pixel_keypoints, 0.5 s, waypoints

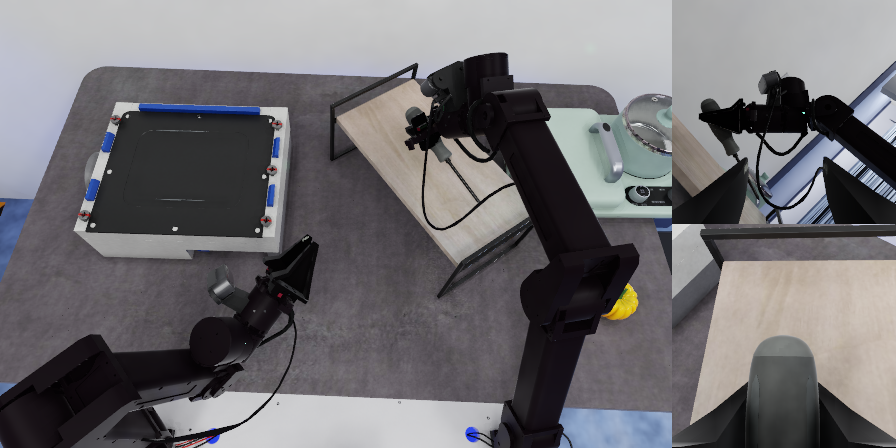R 149 -179 821, -48 -10 87, 79 -49 37, 31. L -40 33 660, 59 -81 -1, 27 21 -94, 42. Camera 861, 1 -45 -89

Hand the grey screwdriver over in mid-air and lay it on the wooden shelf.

R630351560588368570596362553 L426630502477541507468526500
